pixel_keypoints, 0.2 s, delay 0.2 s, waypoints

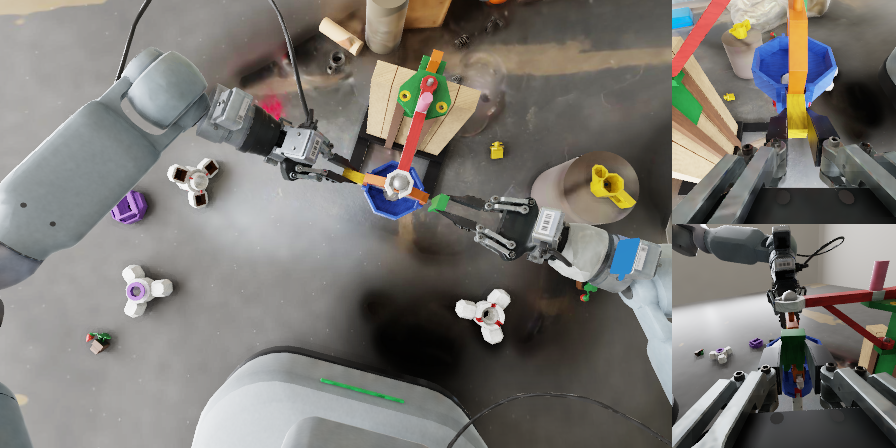R 160 -28 568, -91 -35 20, 37 -93 6, 21. L 28 -77 636, 83 31 47, -33 94 -5, 16. Camera 967, -5 -7 -100

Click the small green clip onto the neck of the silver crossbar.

R690507504604478509609458506 L453385500515438501519421500
